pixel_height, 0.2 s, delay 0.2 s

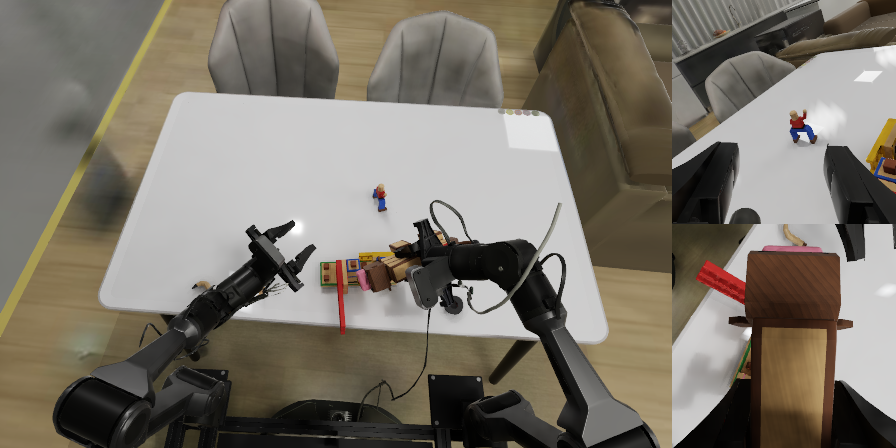R 134 690 318, -54 78 31, -34 -54 77, 31. L -75 738 401, 67 13 73, 63 42 -65, 47. Camera 960, 0 86 51, 100 0 0

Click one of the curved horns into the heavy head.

R407265270500500500469 L283230189480477505499
